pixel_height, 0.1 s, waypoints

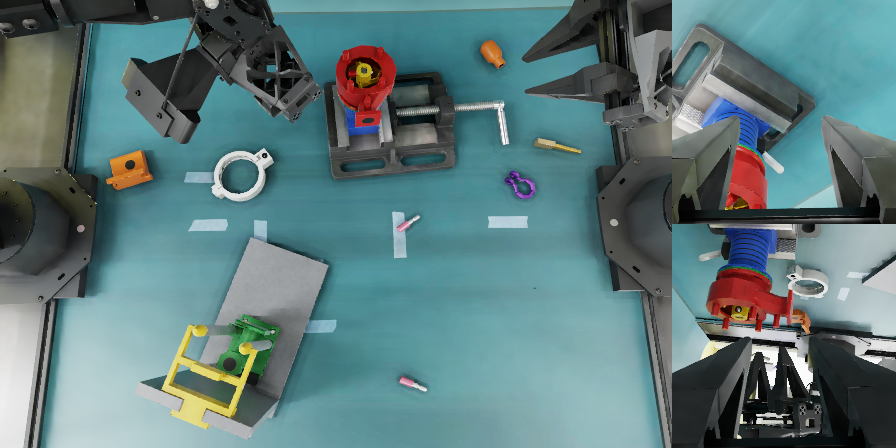R 200 425 258, -63 77 9, 1 12 -99, 31. L -83 493 280, 9 99 10, -70 -1 72, 46. Camera 673, -2 97 23, 100 2 0

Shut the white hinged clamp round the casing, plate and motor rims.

R537073248499500499501 L247109148498502502487
